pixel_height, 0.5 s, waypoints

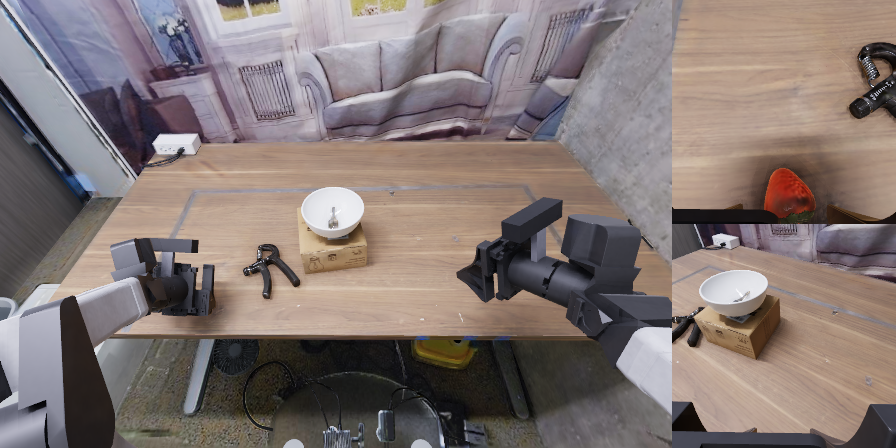R 235 470 324, -48 45 75, 85 1 53, 47. L -317 619 344, 5 78 62, 100 -1 -7, 74. Camera 645, -1 73 68, 100 2 0

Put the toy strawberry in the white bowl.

R472271176500500500499 L199301020500499500500
